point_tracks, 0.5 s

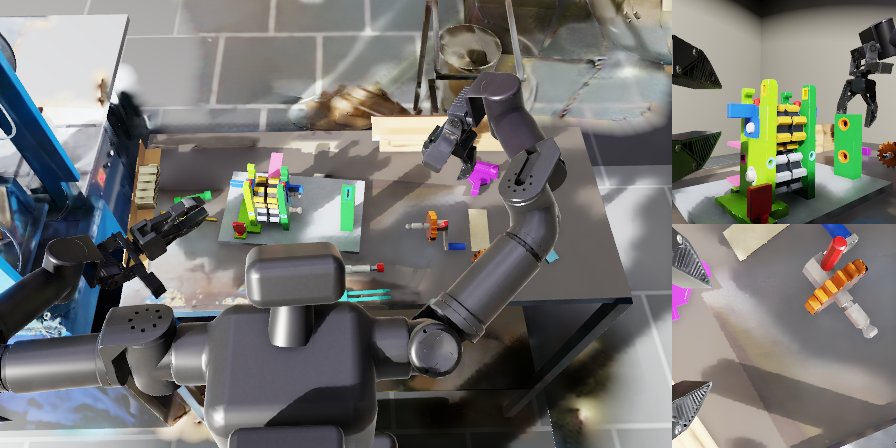R 270 -138 1453, -1 42 91, -82 -53 23, 81. L -312 -38 1339, 77 -55 33, 0 52 85, 38. Camera 1276, 0 -52 -85
0: (453.9, 142.3, 1.344)
1: (461.9, 179.0, 1.441)
2: (427.1, 158.4, 1.464)
10: (154.8, 236.4, 1.300)
11: (202.9, 214.3, 1.364)
12: (197.8, 200.6, 1.314)

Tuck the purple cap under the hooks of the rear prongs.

0: (477.7, 146.1, 1.373)
1: (489.0, 175.1, 1.476)
2: (450.6, 162.3, 1.494)
10: (154.7, 236.5, 1.300)
11: (202.9, 214.5, 1.364)
12: (197.7, 200.5, 1.314)
